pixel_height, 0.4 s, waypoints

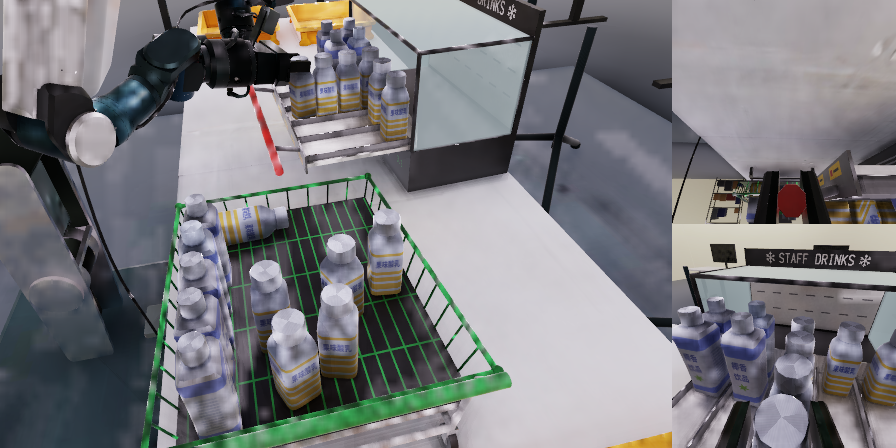R -88 339 944, 85 19 49, 50 0 -87, 43. L -239 445 1133, 15 82 -55, 96 0 27, 15. Camera 575, -2 63 77, 100 3 0

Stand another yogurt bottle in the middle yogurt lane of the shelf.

R281062256499505502499 L247079130500500500485
